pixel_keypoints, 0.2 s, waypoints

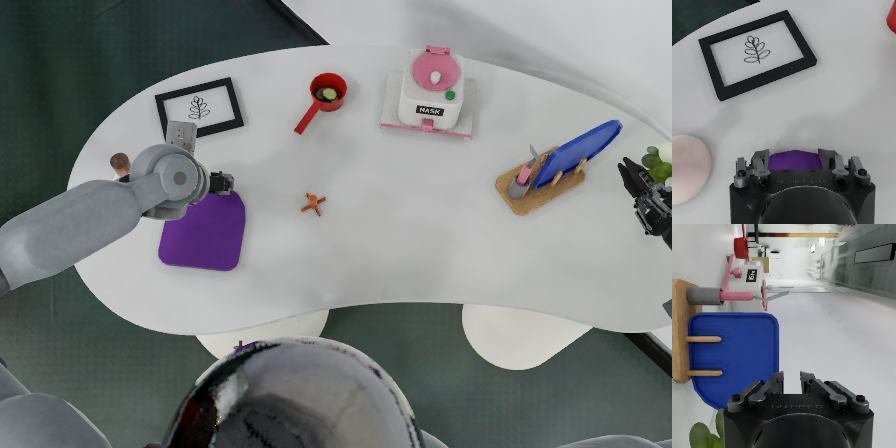R 463 -92 1092, -49 -81 33, 0 -38 -93, 19. L -230 -77 1256, 4 -5 100, 99 10 -4, 61. Camera 1143, 0 -39 -92

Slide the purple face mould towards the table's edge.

R835504500781424502793405498 L358457493398461493352453494
